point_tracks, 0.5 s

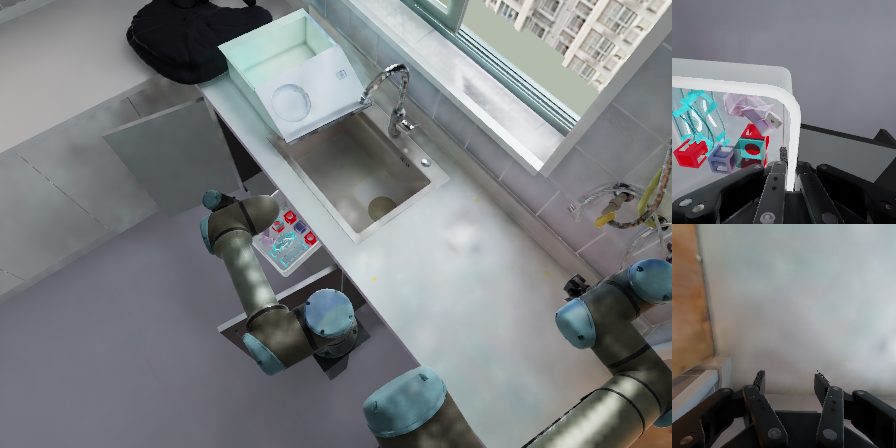R 570 196 995, 14 33 93, -61 -72 34, 60. L -369 -37 1947, 36 18 91, -73 -56 40, 5. Camera 1928, 0 -42 -91
0: (605.2, 300.2, 0.883)
1: (596.1, 322.5, 0.982)
2: (568.3, 295.1, 1.009)
10: (239.6, 210.3, 1.837)
11: (252.8, 214.4, 1.952)
12: (256.4, 217.4, 1.942)

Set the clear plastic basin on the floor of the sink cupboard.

0: (605.3, 300.2, 0.883)
1: (596.1, 322.4, 0.981)
2: (568.5, 295.3, 1.009)
10: (243.5, 209.1, 1.863)
11: (256.5, 213.4, 1.977)
12: (259.5, 215.7, 1.969)
